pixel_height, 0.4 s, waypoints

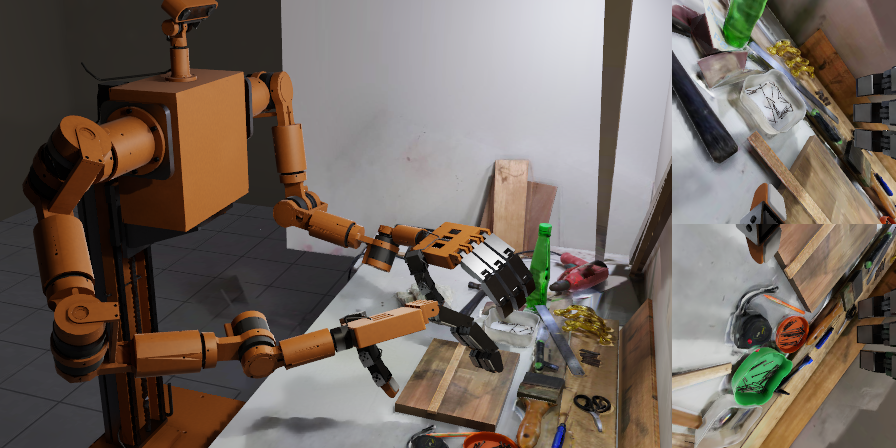R 147 757 1214, 14 97 -21, -77 24 59, 114, tips -129 -30 147, -226 -162 111, -204 -195 108, -177 -221 95. L 297 767 1568, 25 96 8, 96 -24 -16, 115, tips -132 40 142, -207 170 113, -183 201 111, -153 226 99. Base. Camera 861, 0 34 94, 100 0 0

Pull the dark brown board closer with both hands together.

R432387093499496502500t500500500i501500501m500500500r501500501 L472313089499502500499t500500500i500500500m500500500r500500500 B500500501
